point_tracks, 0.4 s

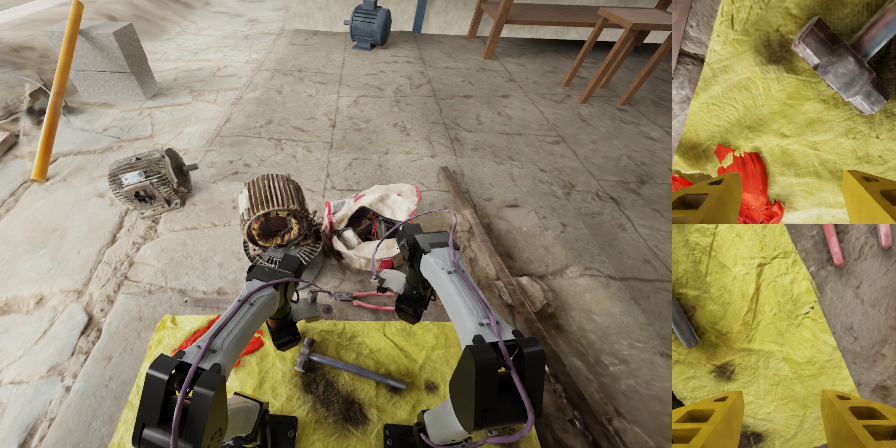R 189 211 718, 6 70 71, 49 -65 59, 41. L -132 275 733, -3 67 74, 44 67 -59, 51. Camera 828, 2 -66 -75
0: (418.6, 282.1, 0.632)
1: (407.6, 318.9, 0.700)
2: (415.7, 298.9, 0.735)
10: (278.7, 310.6, 0.644)
11: (288.8, 344.6, 0.712)
12: (279.5, 319.7, 0.754)

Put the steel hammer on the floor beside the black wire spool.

0: (418.6, 282.2, 0.632)
1: (407.6, 319.1, 0.700)
2: (415.7, 299.1, 0.735)
10: (293.1, 321.3, 0.633)
11: (296.9, 355.9, 0.699)
12: (297.5, 326.8, 0.747)
